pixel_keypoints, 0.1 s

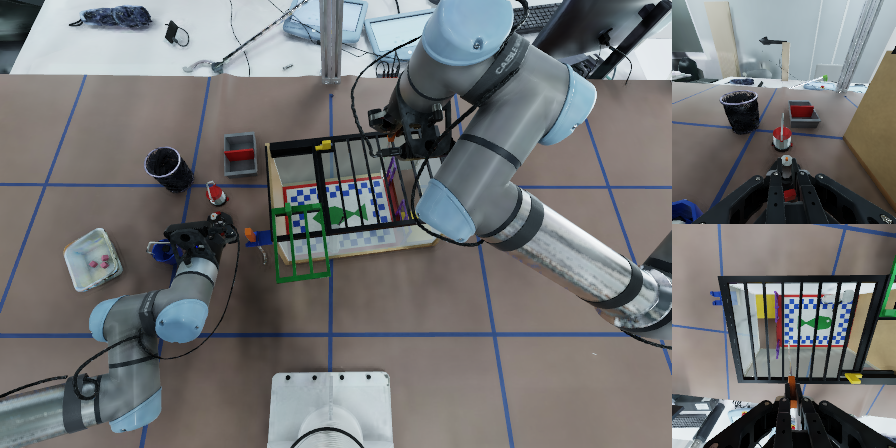R 116 -185 620, -6 5 100, -99 12 -6, 12. L -306 -8 791, -12 -59 80, 99 -12 6, 17. Camera 796, 1 -35 -94

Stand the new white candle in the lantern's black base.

R576322500563360500553362501 L370544506384496505376498506
